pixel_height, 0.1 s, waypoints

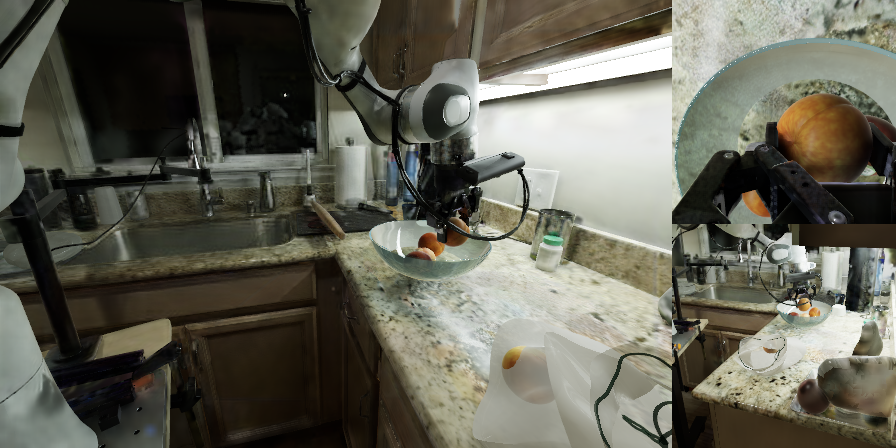R 265 218 580, 15 98 8, -88 17 -44, 66. Camera 350, 0 31 95, 100 1 0

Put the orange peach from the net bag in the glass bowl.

R453257053503482494499
